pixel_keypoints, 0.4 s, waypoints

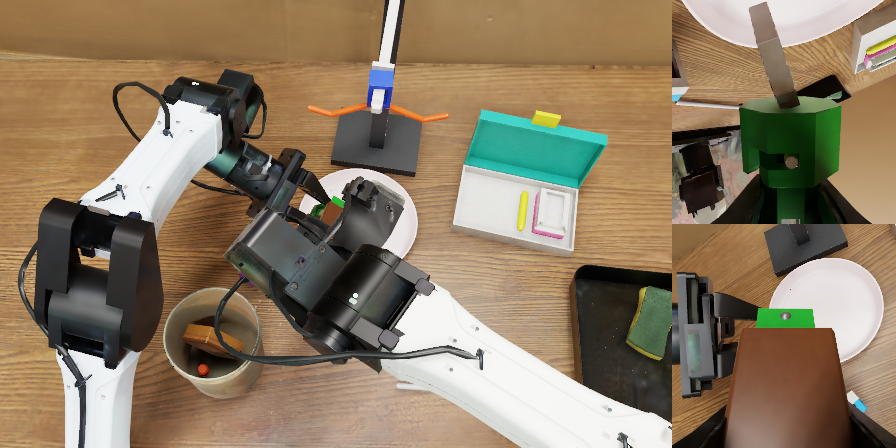R -5 23 696, 0 -27 96, 86 49 14, 48. L -13 -11 819, 79 48 38, 50 -86 7, 24. Camera 867, 1 -46 -89

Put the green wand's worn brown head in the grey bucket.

R489621447461532453511574457 L412419499492478499484498501
